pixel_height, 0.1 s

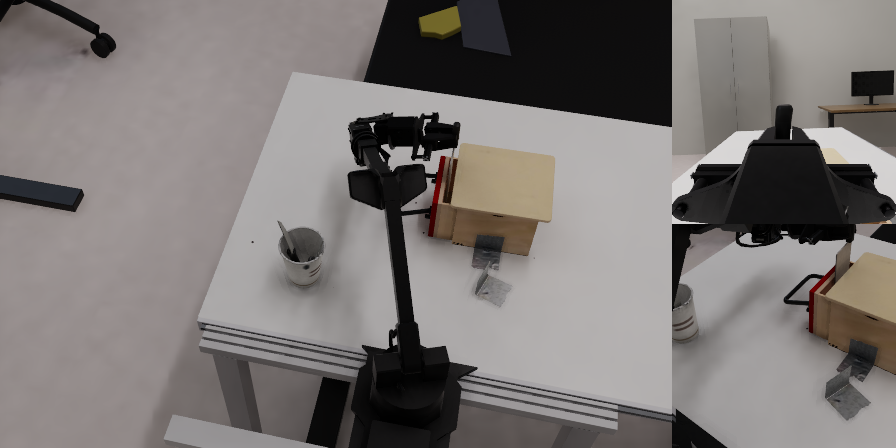R 179 953 925, 94 -23 -23, -23 4 -97, 13. Camera 1118, -1 79 62, 100 1 0

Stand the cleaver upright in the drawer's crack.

R451143149498500503487
